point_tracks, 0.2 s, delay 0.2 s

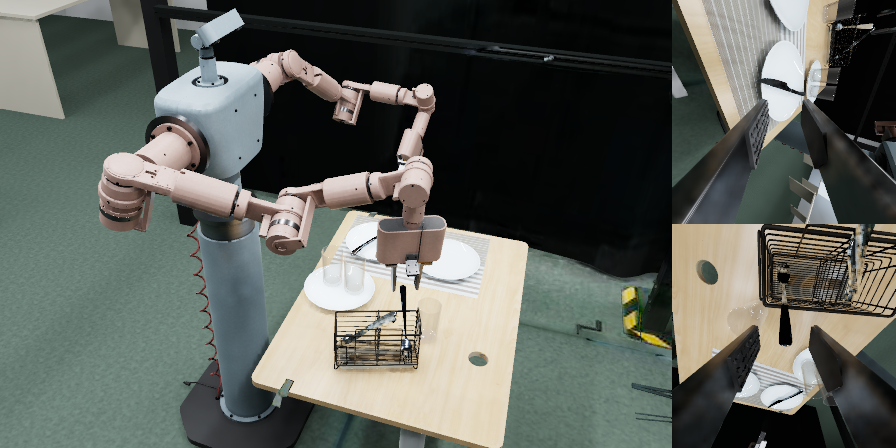R 165 142 1424, -1 78 62, -99 5 -9, 48. L 201 -116 1951, -34 88 -32, -24 -41 -88, 30. Camera 1123, 0 -83 -56
0: (409.5, 245.5, 1.350)
1: (419.0, 282.8, 1.427)
2: (390.9, 284.6, 1.421)
10: (408.7, 157.2, 1.989)
11: (396.6, 184.9, 1.929)
12: (398.8, 191.9, 1.973)

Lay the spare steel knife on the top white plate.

0: (408.4, 251.9, 1.363)
1: (417.2, 288.4, 1.441)
2: (390.5, 290.6, 1.434)
10: (408.8, 157.2, 1.989)
11: (396.6, 184.8, 1.928)
12: (398.8, 191.9, 1.973)
